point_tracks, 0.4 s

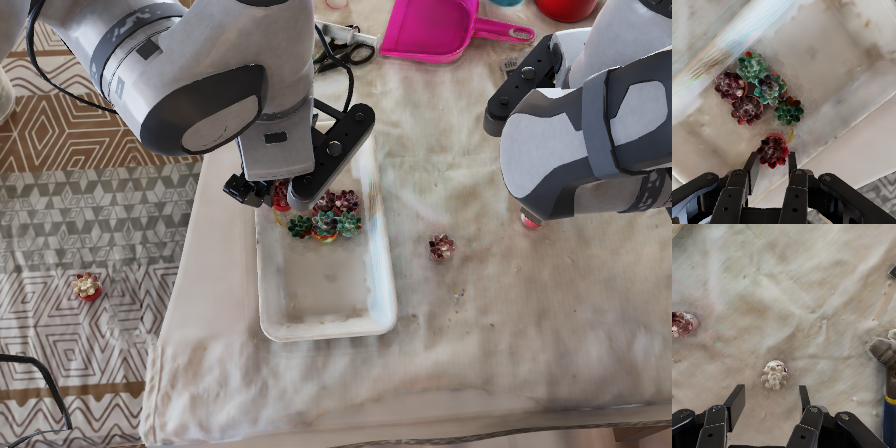R 244 -30 878, -2 40 92, 64 -70 32, 54. L -71 -44 895, -4 42 91, -58 73 -36, 31. Camera 849, 2 -40 -92
0: (581.8, 145.6, 0.768)
1: (531.2, 220.1, 0.866)
2: (566.8, 175.1, 0.889)
10: (270.6, 131.6, 0.786)
11: (261.4, 201.8, 0.886)
12: (288.1, 170.4, 0.905)

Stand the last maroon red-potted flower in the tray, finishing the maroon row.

0: (581.8, 145.7, 0.768)
1: (531.1, 220.2, 0.866)
2: (566.9, 175.1, 0.889)
10: (280.3, 141.0, 0.793)
11: (275.4, 204.6, 0.896)
12: (295.0, 181.1, 0.909)
